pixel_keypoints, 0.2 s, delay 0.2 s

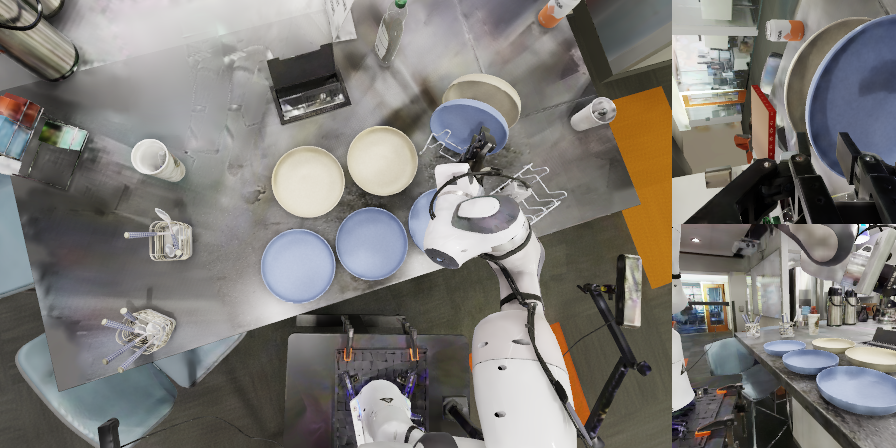R 340 -207 779, 42 -80 44, -21 39 90, 28. Camera 988, 6 -9 -99

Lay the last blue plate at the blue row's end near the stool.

R638388543655330547644347537
